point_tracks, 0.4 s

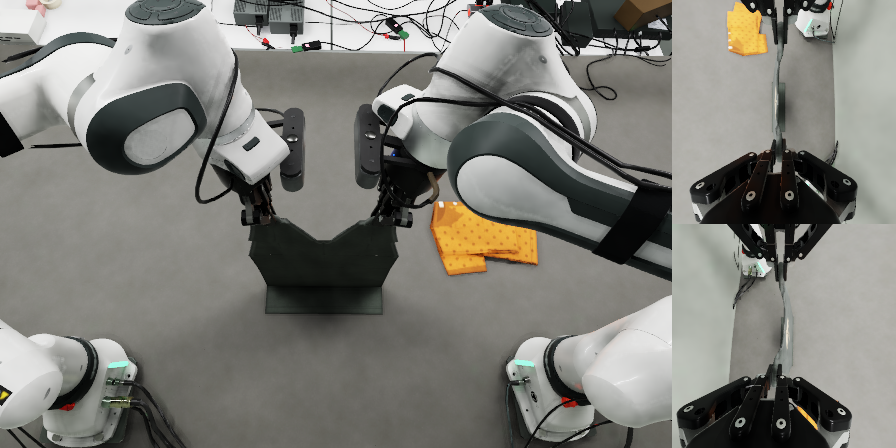R 72 -11 664, -29 53 80, -1 -84 55, 11. L -112 -12 666, 13 54 83, 3 84 -55, 12. Camera 1023, 3 -39 -92
0: (411.2, 171.7, 0.568)
1: (380.1, 225.5, 0.656)
2: (378.7, 209.7, 0.673)
10: (245.0, 169.2, 0.567)
11: (267.7, 224.7, 0.658)
12: (269.0, 208.9, 0.675)

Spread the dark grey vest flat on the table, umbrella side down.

0: (404.8, 156.5, 0.633)
1: (375.7, 203.3, 0.724)
2: (375.0, 194.2, 0.735)
10: (250.7, 152.9, 0.626)
11: (271.7, 201.8, 0.722)
12: (272.6, 192.6, 0.733)
